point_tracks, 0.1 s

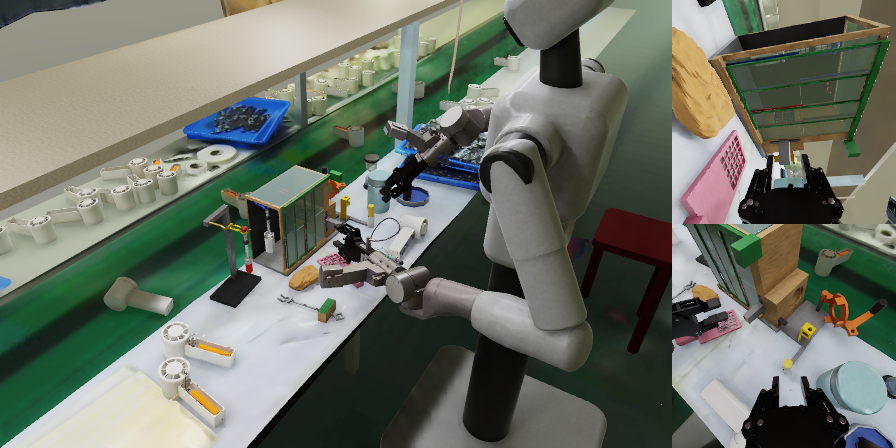R 131 -79 1420, -69 65 34, -11 -55 83, 29. L 7 29 1309, -56 -41 72, 6 -89 -46, 39. Camera 825, -1 -83 -56
0: (419.0, 163.2, 1.379)
1: (387.3, 199.0, 1.399)
2: (383.8, 189.6, 1.440)
10: (368.7, 258.3, 1.222)
11: (339.5, 225.3, 1.295)
12: (338.0, 246.4, 1.322)

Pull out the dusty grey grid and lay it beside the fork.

0: (419.1, 163.2, 1.379)
1: (387.4, 199.1, 1.399)
2: (383.8, 189.5, 1.440)
10: (377.2, 257.8, 1.254)
11: (346.7, 224.3, 1.319)
12: (346.5, 243.4, 1.351)
